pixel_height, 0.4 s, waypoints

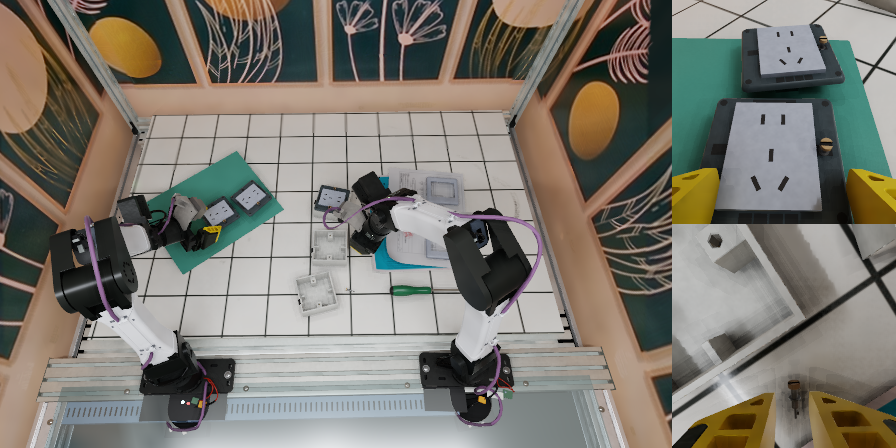R 60 908 453, -28 95 13, 54 4 84, 17. L -328 889 509, 66 47 59, 63 9 -77, 65. Camera 933, 0 87 49, 100 0 0

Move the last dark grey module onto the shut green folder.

R362236055500501501499 L207213069499501500501
